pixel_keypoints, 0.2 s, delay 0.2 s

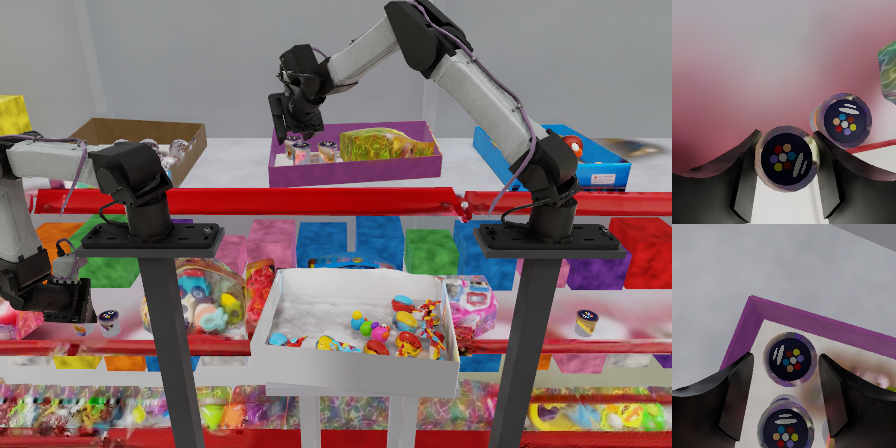R -106 -211 1209, -35 14 93, 91 -19 37, 60. L -594 219 1178, 20 20 96, 98 2 -21, 46. Camera 763, 0 -90 -44

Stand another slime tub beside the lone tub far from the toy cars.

R471356515440382513474375515 L211636513256639515236636511
